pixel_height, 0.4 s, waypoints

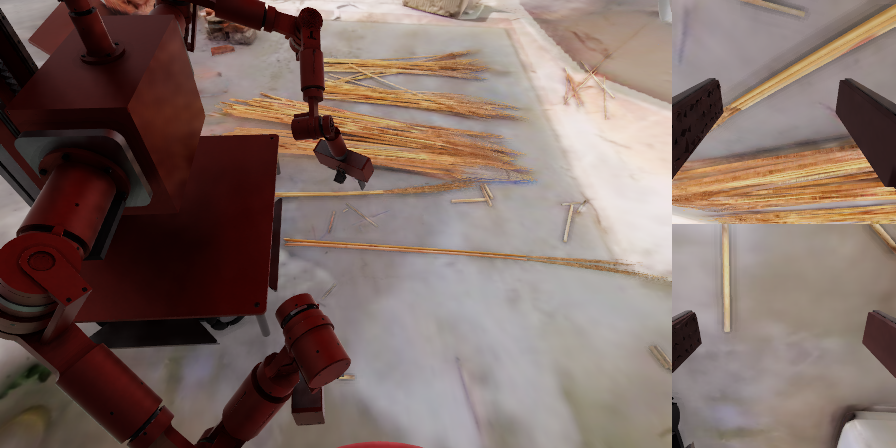R -40 733 208, 3 100 -1, 6 -2 -100, 94. L 53 847 859, 24 92 30, -83 4 55, 63. Camera 951, 0 78 63, 100 0 0

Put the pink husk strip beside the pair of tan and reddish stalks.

L338196079460474520487
